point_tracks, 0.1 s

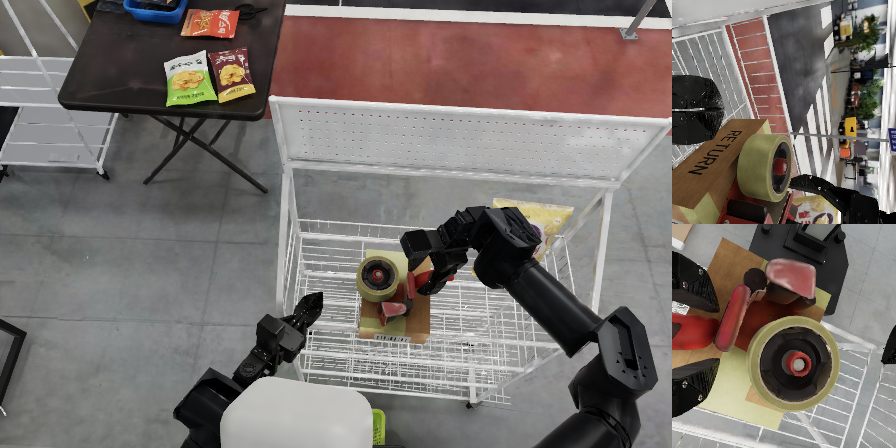R 185 131 1134, -32 53 78, -30 -84 45, 50. L -38 167 1117, 53 -56 64, 83 49 -26, 0. Camera 1218, 0 -47 -88
0: (441.0, 255.8, 1.040)
1: (421.2, 294.0, 1.119)
2: (410.2, 267.1, 1.150)
10: (288.5, 333.5, 1.040)
11: (322.9, 299.2, 1.115)
12: (315.8, 294.5, 1.120)

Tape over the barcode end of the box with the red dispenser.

0: (439.0, 258.2, 1.048)
1: (419.6, 296.3, 1.126)
2: (408.6, 269.3, 1.158)
10: (288.5, 333.4, 1.040)
11: (322.9, 299.1, 1.114)
12: (315.7, 294.5, 1.120)
